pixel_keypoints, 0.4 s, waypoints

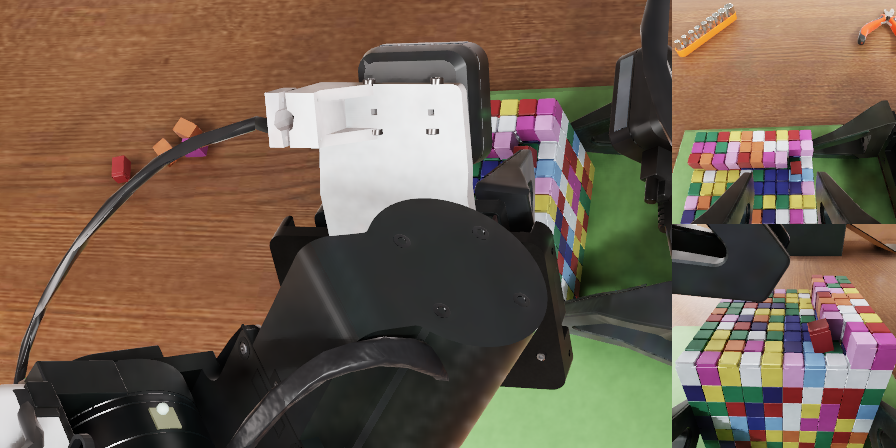R 105 1 757, -86 7 51, 16 -91 38, 81. L 58 -18 703, 32 -57 75, 92 2 -38, 32. Camera 698, -37 -41 -83

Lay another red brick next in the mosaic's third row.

R922474500732659501755356499 L561723491716432490592433492
